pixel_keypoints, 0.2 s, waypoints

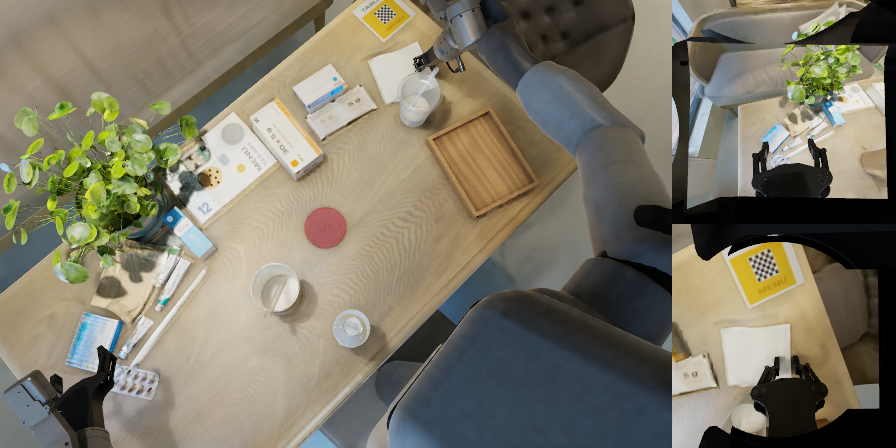R 204 -358 1167, -11 -3 99, 93 -37 9, 26. L -397 221 804, -43 -52 74, 84 -53 12, 72. Camera 1066, 0 -24 -97

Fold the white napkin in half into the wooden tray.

R607239500582267500597259500
